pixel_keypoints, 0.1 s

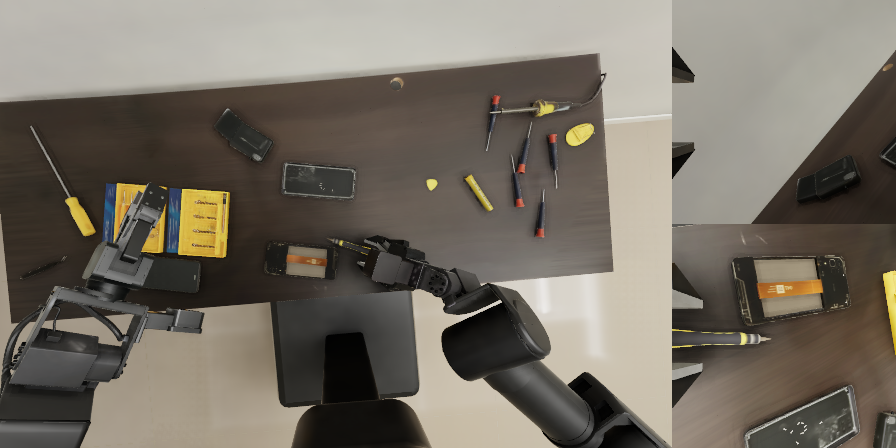R 69 63 665, -56 -17 81, 30 -95 0, 42. L -259 -35 437, 20 -91 36, -70 12 70, 44. Camera 714, 1 1 -100

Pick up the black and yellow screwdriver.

R562563512518556510526521509 L276589500309469496321457504
